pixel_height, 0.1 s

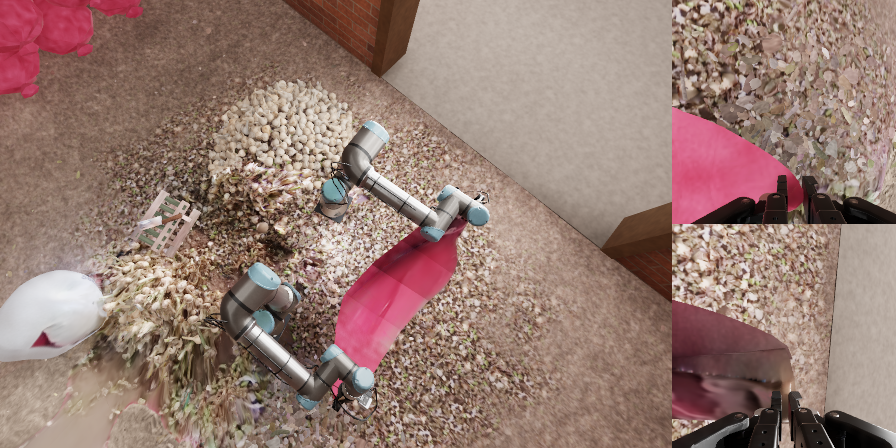R 602 1445 463, 30 86 41, 52 -50 69, 9. L 7 1515 -333, -28 88 -39, -52 -48 -70, 16. Camera 1927, 0 97 25, 100 0 0

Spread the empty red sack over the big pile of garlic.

R473206503501503498492 L336393418499503501484
